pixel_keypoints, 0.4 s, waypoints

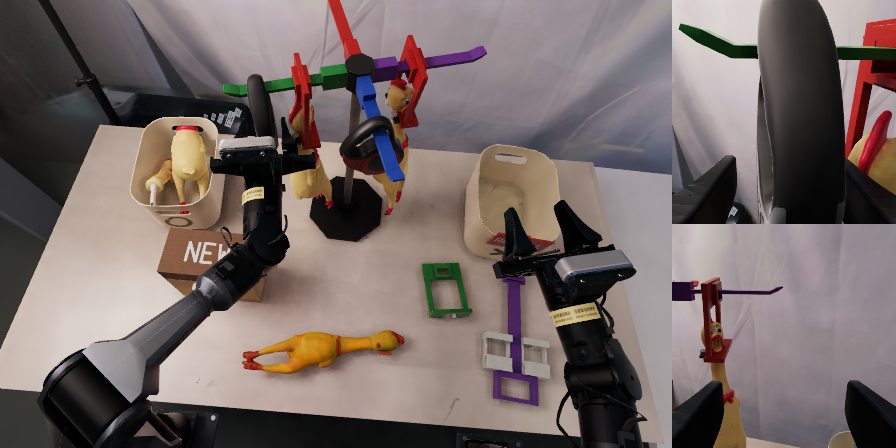R 286 -13 561, -16 -91 38, 99 -14 8, 68. L -119 -159 656, -7 -90 44, 100 -6 5, 58. Camera 902, 2 -44 -90

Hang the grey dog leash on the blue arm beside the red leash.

R732610500670493500731480500 L428450500434356498423358502
